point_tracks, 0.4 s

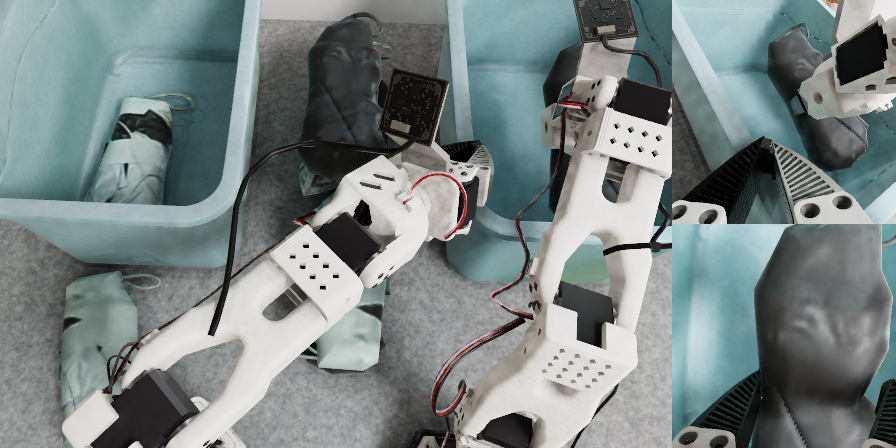R 218 -79 510, 13 -4 99, 99 -6 -14, 63. L 118 -50 428, 67 -42 61, 74 34 -58, 0. Camera 563, 1 -40 -92
0: (629.2, 115.8, 0.391)
1: (531.0, 139.5, 0.515)
2: (627.3, 132.1, 0.504)
10: (396.2, 225.9, 0.354)
11: (504.2, 161.8, 0.422)
12: (480.3, 154.5, 0.433)

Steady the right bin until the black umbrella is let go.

0: (627.3, 123.8, 0.389)
1: (520.1, 136.7, 0.515)
2: (643.4, 127.0, 0.498)
10: (393.9, 230.6, 0.359)
11: (501.1, 166.4, 0.426)
12: (477.5, 159.1, 0.438)
